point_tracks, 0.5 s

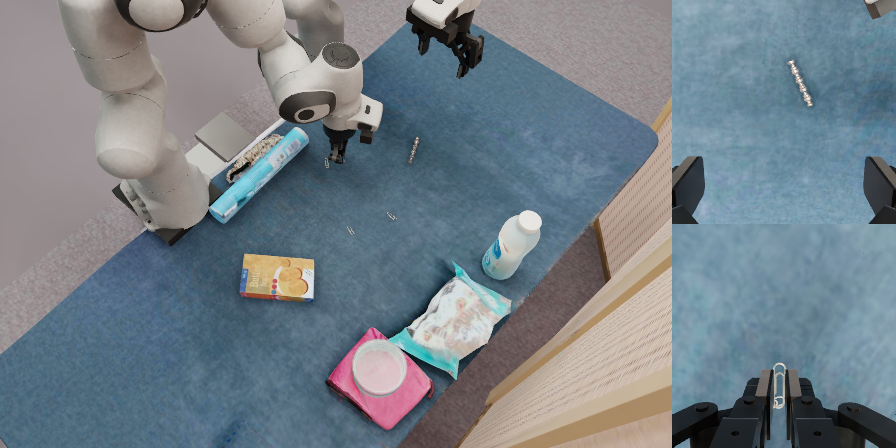R 9 -162 1322, 0 46 89, -22 87 -44, 7. L 210 -320 1102, 2 47 88, -74 -59 33, 85. Camera 1163, 0 -45 -89
0: (339.9, 124.4, 1.215)
1: (340.8, 150.8, 1.328)
2: (338.4, 160.2, 1.316)
10: (452.2, 13.2, 0.996)
11: (421.4, 48.9, 1.119)
12: (464.0, 75.1, 1.084)

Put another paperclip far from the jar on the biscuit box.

0: (338.6, 123.6, 1.207)
1: (339.5, 151.6, 1.318)
2: (337.6, 158.6, 1.309)
